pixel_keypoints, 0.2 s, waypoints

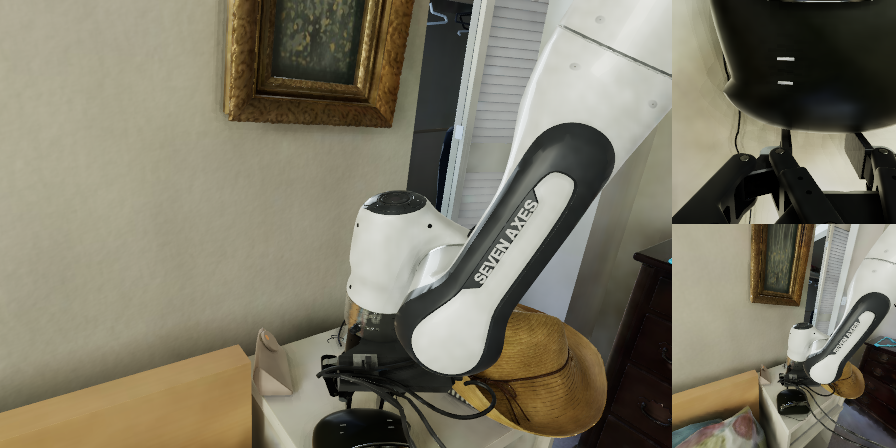R 42 273 646, -8 87 49, -100 -4 -8, 44. Camera 503, 6 -94 -34

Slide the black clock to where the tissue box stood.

R537665516547753513508752514
